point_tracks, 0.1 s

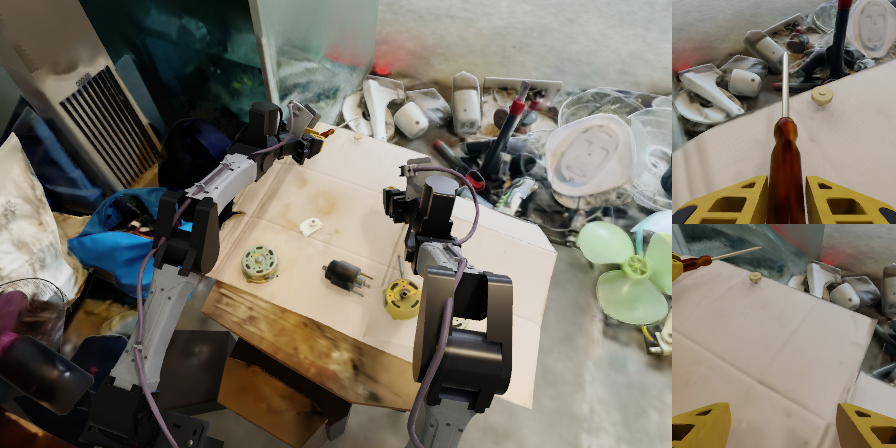R 149 -75 873, -14 -53 83, 99 -13 8, 51. L -48 -220 1026, 71 -29 65, 64 66 -40, 17. Camera 811, 0 -53 -85
0: (422.7, 218.2, 0.773)
1: (388.9, 191.2, 0.870)
2: (420.9, 187.1, 0.876)
10: (279.6, 145.1, 0.949)
11: (321.8, 141.5, 1.019)
12: (312.7, 133.0, 1.034)

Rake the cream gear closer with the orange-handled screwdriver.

0: (422.6, 218.1, 0.773)
1: (388.9, 191.1, 0.870)
2: (420.7, 187.0, 0.876)
10: (279.4, 144.3, 0.948)
11: (321.2, 139.8, 1.018)
12: (313.3, 132.5, 1.031)
